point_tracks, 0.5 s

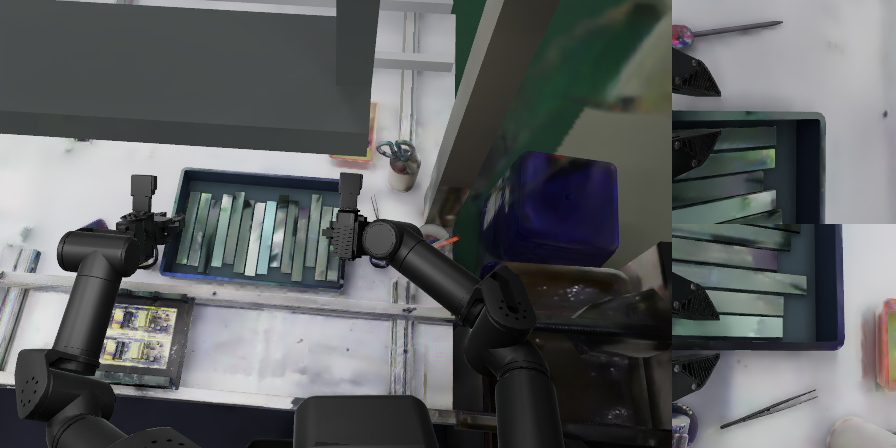R 21 24 1325, -5 2 100, 100 8 4, 32. L -390 -14 1338, 5 -20 98, 100 7 -4, 33. Camera 1281, 0 -39 -92
0: (348.6, 234.4, 1.205)
1: (334.1, 233.5, 1.324)
2: (356.2, 235.3, 1.326)
10: (153.1, 228.7, 1.221)
11: (182.7, 219.1, 1.338)
12: (160.6, 217.4, 1.339)

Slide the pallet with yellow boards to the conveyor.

0: (366.7, 241.8, 1.090)
1: (341.8, 239.3, 1.207)
2: (378.9, 242.7, 1.212)
10: (99.1, 259.1, 1.131)
11: (135.4, 249.1, 1.247)
12: (119.2, 247.6, 1.251)
